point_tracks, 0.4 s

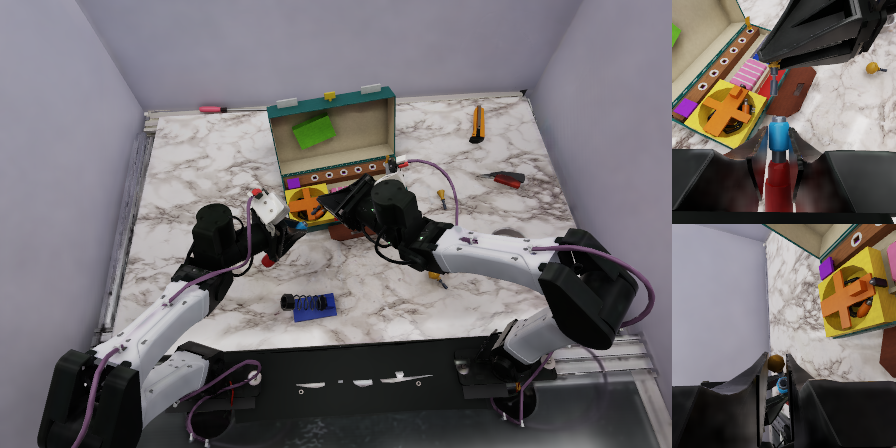R -16 -48 830, -61 -50 62, 46 42 78, 17. L -79 9 834, 79 -40 46, 59 69 -41, 19. Camera 890, -2 -48 -88
0: (366.1, 230.0, 0.755)
1: (324.1, 196.4, 0.816)
2: (332.5, 204.8, 0.844)
10: (246.1, 253.0, 0.778)
11: (303.1, 234.7, 0.826)
12: (292.7, 221.6, 0.842)

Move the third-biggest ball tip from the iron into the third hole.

0: (368.7, 230.4, 0.752)
1: (328.9, 198.4, 0.820)
2: (333.5, 203.0, 0.836)
10: (246.5, 252.7, 0.778)
11: (300.8, 231.0, 0.829)
12: (295.5, 224.2, 0.837)
